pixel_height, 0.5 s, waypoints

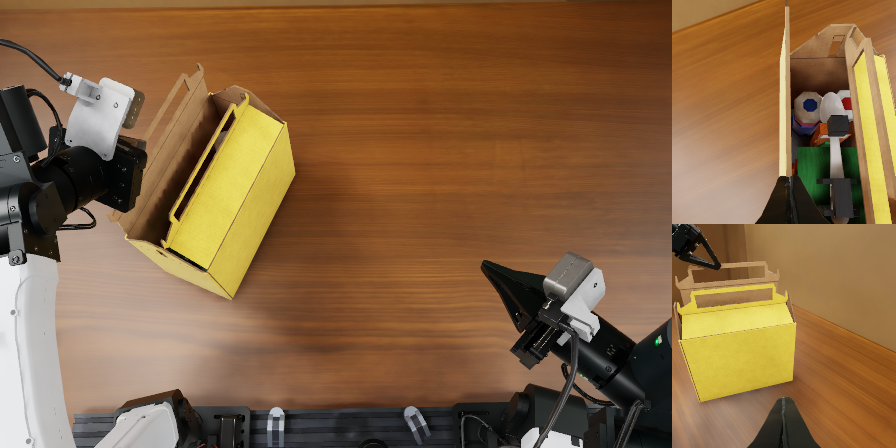R 161 579 137, -71 17 68, 69 -2 72, 0. L -240 620 298, 27 71 65, 91 3 -40, 3. Camera 917, 0 95 31, 100 0 0

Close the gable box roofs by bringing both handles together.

R491271337500500500500 L167168274496499500497
